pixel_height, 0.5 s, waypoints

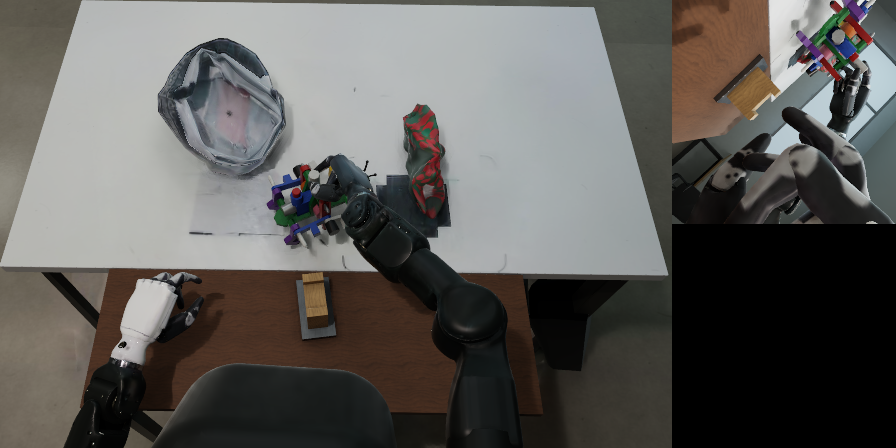R -38 954 630, -91 21 35, 34 -7 94, 20, tips -74 92 151, -80 134 160, -83 101 130, -110 121 131, -96 103 84. L -229 973 411, 91 27 33, -6 -68 73, 24, tips 65 98 154, 69 145 159, 74 111 130, 101 133 132, 88 112 84. Camera 1102, 1 87 49, 100 -1 0

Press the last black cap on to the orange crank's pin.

R309172153504505505480t500500500i500499500r500500500 L200291128500500500506t500500500i500500500m500500500r500500500
